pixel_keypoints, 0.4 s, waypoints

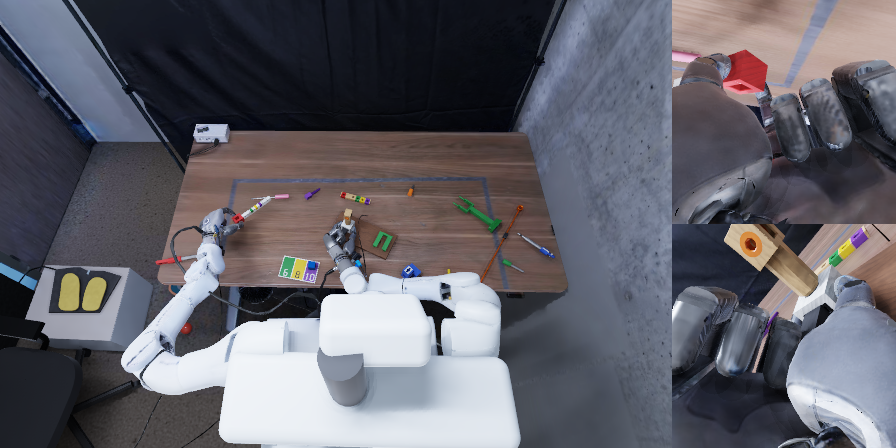R 43 8 1458, 45 -79 42, 90 39 -22, 38, tips -54 -141 240, -51 -190 240, -25 -147 137, -3 -149 133, 15 -155 126. L -363 -14 1421, 36 10 93, -72 -60 34, 25, tips -71 150 226, -72 185 227, -35 153 129, -16 156 127, 5 164 120. Camera 1321, -2 -48 -88

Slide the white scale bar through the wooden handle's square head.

R497543501509503499514506505i500500500 L392477498412484493415490498i500500500r500500500
